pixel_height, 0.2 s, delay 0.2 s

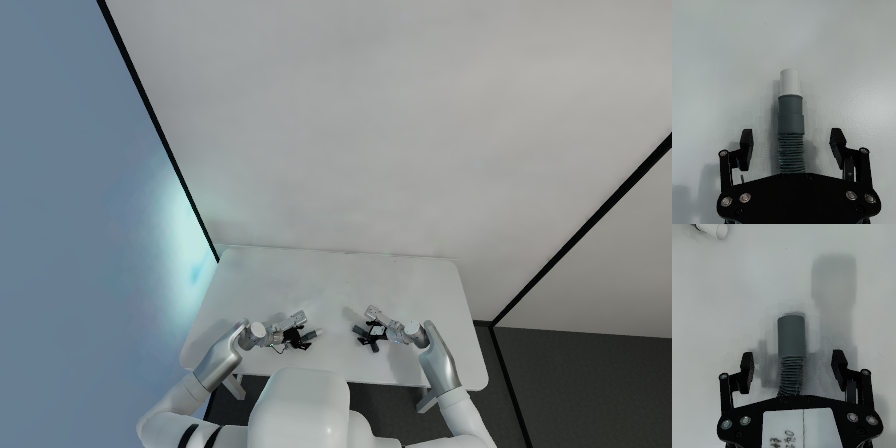R 151 1131 485, -62 71 34, 49 0 87, 70. L -96 1131 464, 63 71 32, 45 0 -89, 70. Camera 1170, 2 72 69, 100 -3 0

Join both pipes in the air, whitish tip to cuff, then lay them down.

R363331029500500500500 L307336030500500500500
